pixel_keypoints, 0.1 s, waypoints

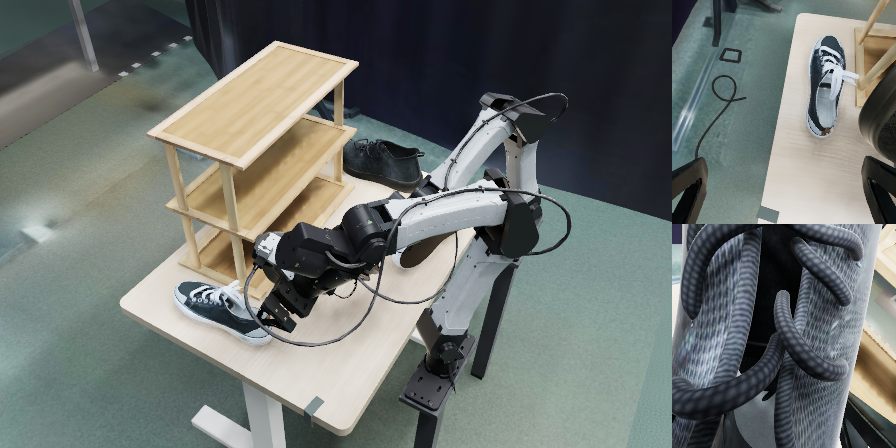R -10 79 1256, -87 37 31, -25 -89 37, 67. L -105 126 1045, -65 36 67, 36 -63 69, 98. Camera 1048, 0 -74 -67

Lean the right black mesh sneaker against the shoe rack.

R551543512500579525499548517 L483576499454574500424646500
